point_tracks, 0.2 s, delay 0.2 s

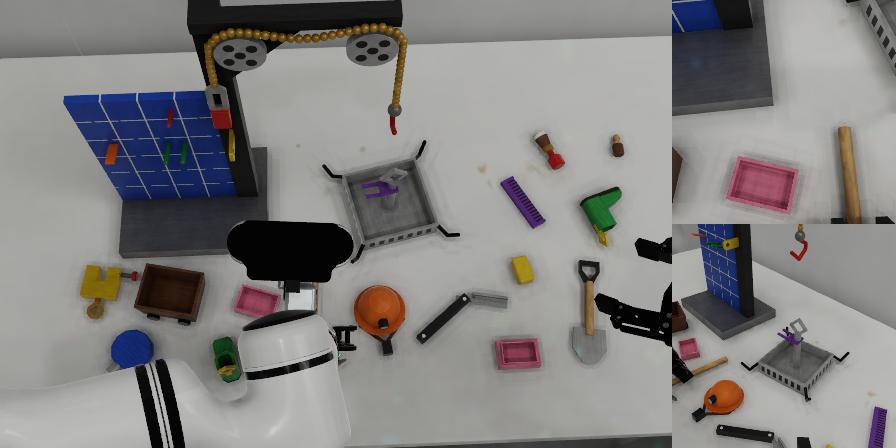R 268 49 681, -62 -25 75, 64 -71 30, 62. L -25 113 788, 1 7 100, 100 3 -1, 21. Camera 794, 0 -40 -92
0: (771.8, 324.1, 0.592)
1: (608.0, 311.8, 0.669)
2: (655.6, 245.8, 0.694)
10: (306.6, 342.3, 0.669)
11: (332.1, 333.0, 0.788)
12: (292.5, 331.9, 0.789)

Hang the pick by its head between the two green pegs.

0: (771.5, 323.9, 0.592)
1: (607.7, 311.6, 0.669)
2: (655.4, 245.5, 0.694)
10: (307.8, 341.8, 0.681)
11: (332.8, 331.7, 0.800)
12: (293.9, 330.6, 0.801)
